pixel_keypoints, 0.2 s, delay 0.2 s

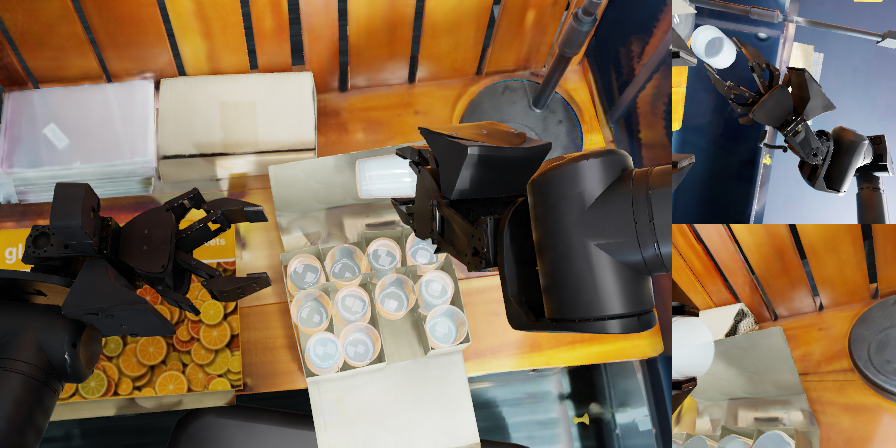R 79 -51 836, -38 -30 87, -4 95 31, 44. L -76 23 795, 99 -8 -11, 3 90 -43, 66. Camera 974, 0 -29 -96

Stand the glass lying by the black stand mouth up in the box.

R595591449535494455533565451 L315547500426594499427474501
